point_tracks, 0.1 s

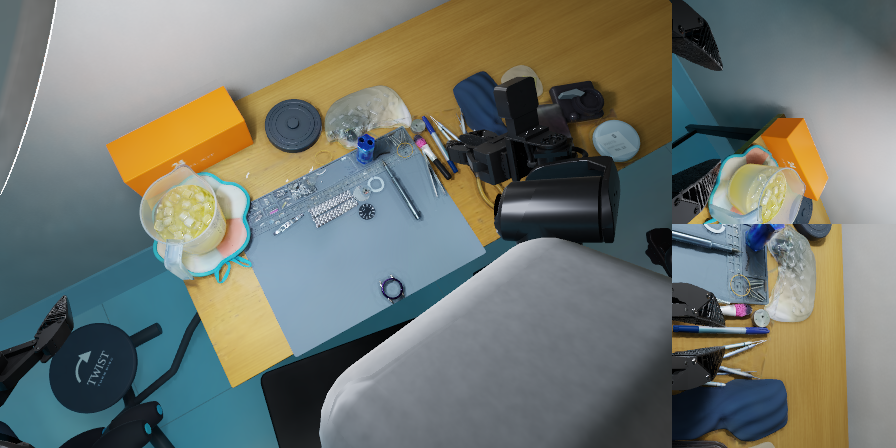R 228 -154 827, -28 -35 89, 90 -42 12, 21. L -432 96 635, 4 -63 77, 100 7 0, 92. Camera 808, 0 -28 -96
0: (496.8, 154.9, 0.720)
1: (448.4, 146.0, 0.825)
2: (467.2, 137.2, 0.830)
10: (-20.2, 364.5, 0.542)
11: (74.4, 293.6, 0.635)
12: (-4.0, 288.4, 0.635)

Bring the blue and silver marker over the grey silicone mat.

0: (479.5, 161.9, 0.746)
1: (434.6, 152.7, 0.851)
2: (452.1, 144.4, 0.855)
